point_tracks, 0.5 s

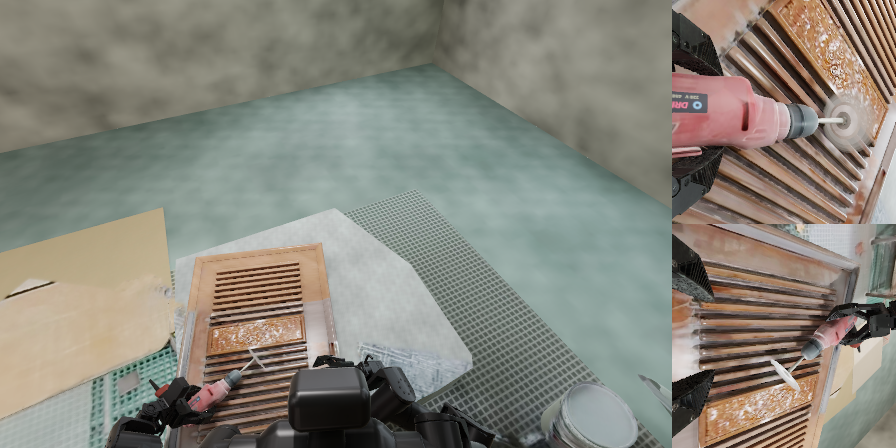R -72 510 1096, -68 39 63, -11 -89 44, 74. L -439 614 1178, 45 19 87, 73 49 -48, 75. Camera 1414, 0 -68 -73
0: (339.1, 376.3, 1.021)
1: (315.2, 396.1, 1.076)
2: (312.9, 364.5, 1.117)
10: (181.7, 408.9, 1.073)
11: (218.3, 409.0, 1.155)
12: (203.6, 389.0, 1.200)

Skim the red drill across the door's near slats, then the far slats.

0: (333.6, 375.4, 1.021)
1: (310.9, 396.5, 1.074)
2: (307.0, 365.0, 1.114)
10: (181.7, 407.1, 1.072)
11: (215.1, 402.3, 1.164)
12: (206.8, 390.9, 1.189)
